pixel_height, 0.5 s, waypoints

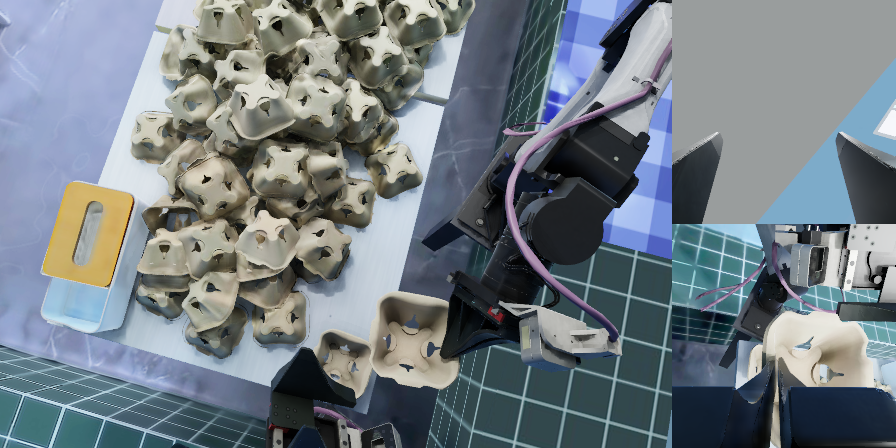R 132 581 -48, -39 28 -87, -88 -40 26, 2. L -24 506 -82, 43 -60 67, -8 72 69, 86. Camera 919, 0 99 17, 100 0 0

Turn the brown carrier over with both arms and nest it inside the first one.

R388345173521515495498 L202337424474469455501
